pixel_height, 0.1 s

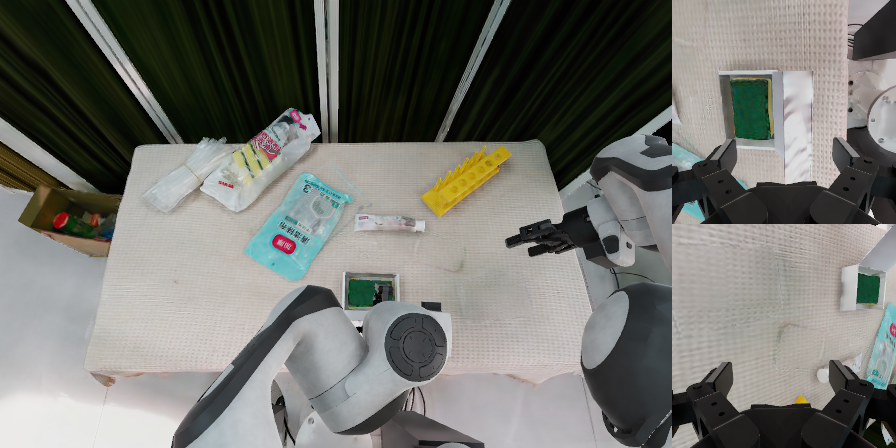R 418 754 257, -57 82 -5, -82 -57 3, 85. L 89 719 91, 0 98 20, -5 20 -98, 84. Camera 884, 1 92 38, 100 -1 0

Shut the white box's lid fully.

R521248130500500500501 L376325131503500498501
